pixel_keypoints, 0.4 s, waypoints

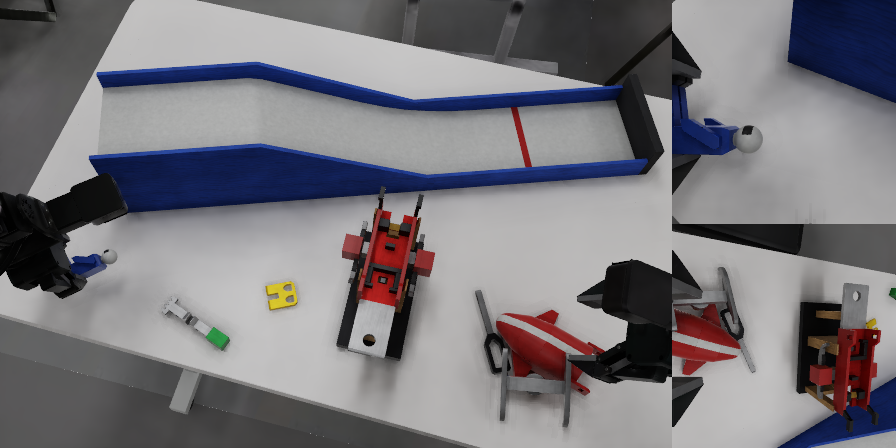R 269 115 719, -45 16 88, 25 -92 29, 59. L -348 49 867, 1 22 98, 44 88 -20, 54. Camera 853, 0 -44 -90

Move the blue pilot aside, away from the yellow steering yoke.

R850656500745717499755604501 L197546524242587525234554516
